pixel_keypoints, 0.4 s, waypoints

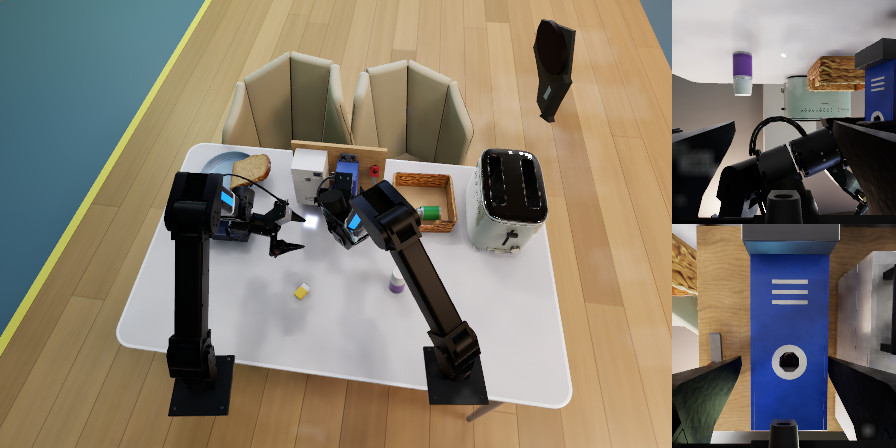R 33 -106 1184, 14 -60 79, -99 -10 10, 77. L -99 26 1112, 92 20 33, 0 -85 53, 83. Camera 1101, -3 -53 -84

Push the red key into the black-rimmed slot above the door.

R497494456518457458489458463 L423501500466489502464540498
